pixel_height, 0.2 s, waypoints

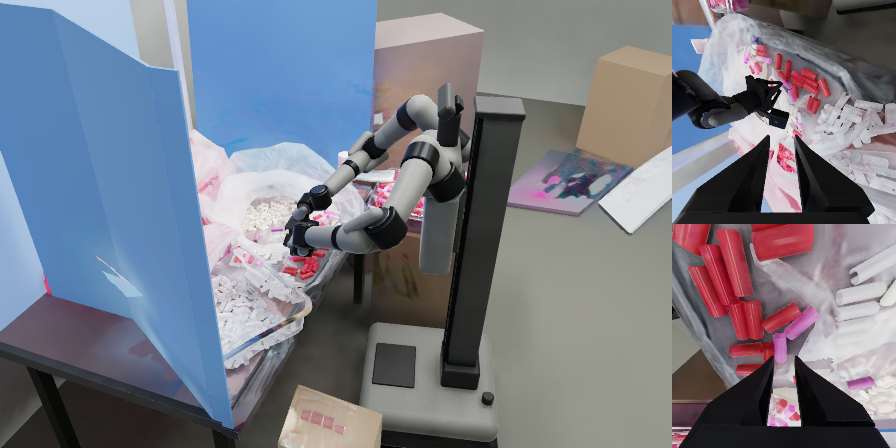R -111 1207 1641, 4 99 11, -93 0 36, 25. L -105 1068 1464, -10 66 75, -9 74 -66, 30. Camera 1246, 0 56 83, 100 0 0

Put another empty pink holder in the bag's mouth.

R304245034500499499501 L302242178500500500501
